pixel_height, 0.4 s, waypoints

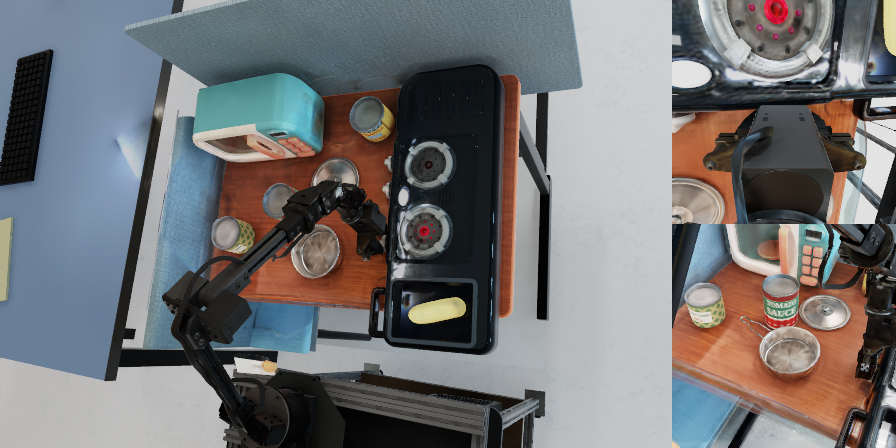R -350 867 189, 10 95 -29, -7 -28 -96, 28. Camera 892, -43 87 23, 89 45 0

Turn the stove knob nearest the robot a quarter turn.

R379243030536501497489
